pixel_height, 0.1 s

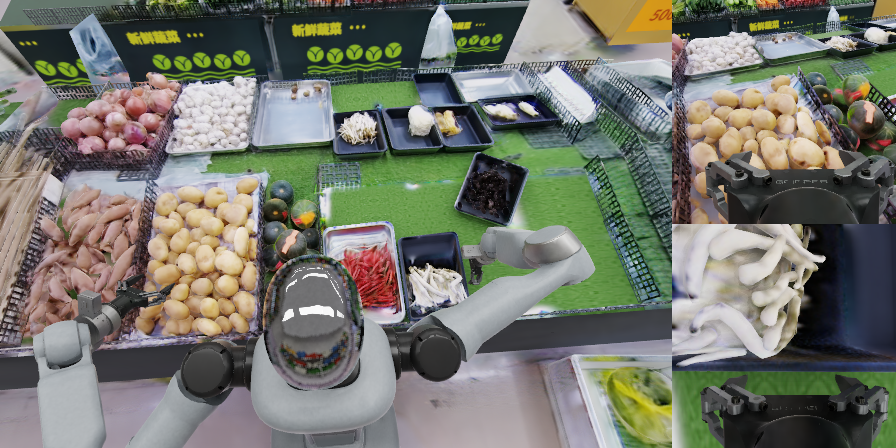R 496 1273 568, -2 99 12, -4 -13 99, 102. L -527 952 405, 23 58 78, 96 -1 -28, 102. Camera 1237, -1 85 53, 100 1 0

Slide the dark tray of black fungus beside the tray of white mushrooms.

R472268008501503499500
